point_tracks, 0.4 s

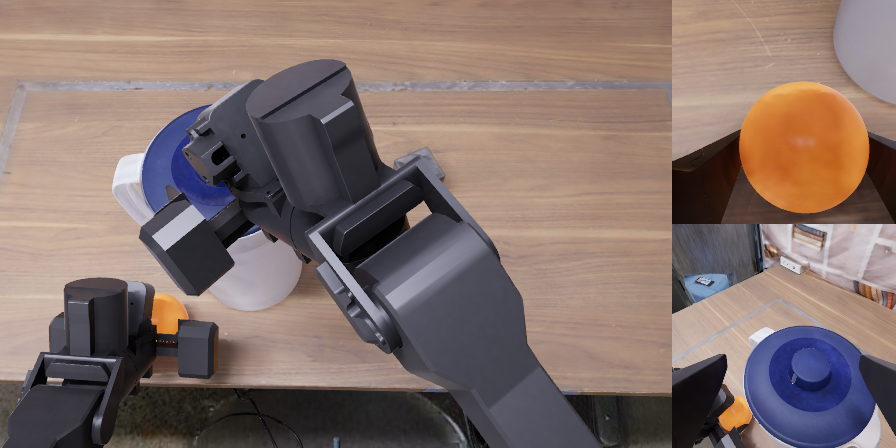R -94 -51 502, -61 -33 72, 71 -63 32, 86. L -226 126 773, 4 -19 98, 100 6 -3, 67. Camera 794, 0 -43 -90
0: (305.4, 206.5, 0.416)
1: (168.4, 201.5, 0.485)
2: (268.4, 123.5, 0.519)
10: (118.7, 364.1, 0.655)
11: (190.0, 326.8, 0.772)
12: (120.9, 322.1, 0.774)

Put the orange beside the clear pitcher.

0: (305.6, 206.2, 0.416)
1: (168.5, 201.3, 0.485)
2: (268.6, 123.4, 0.519)
10: (119.4, 366.3, 0.656)
11: (197.8, 329.6, 0.773)
12: (114.1, 323.8, 0.775)
